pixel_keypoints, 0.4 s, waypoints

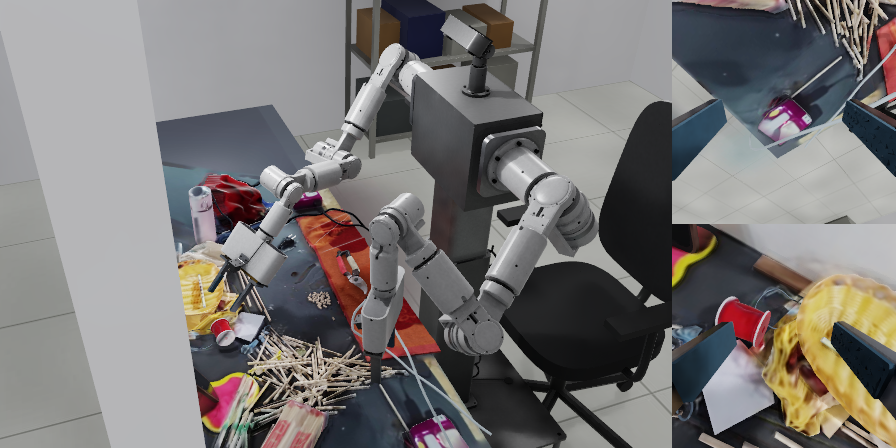R -283 185 1852, -56 83 7, -73 -53 44, 76. L 95 273 1482, 3 82 57, 32 -55 77, 94. Camera 1292, 0 -83 -56

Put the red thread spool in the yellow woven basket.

R426557484406630474387602483 L548635501
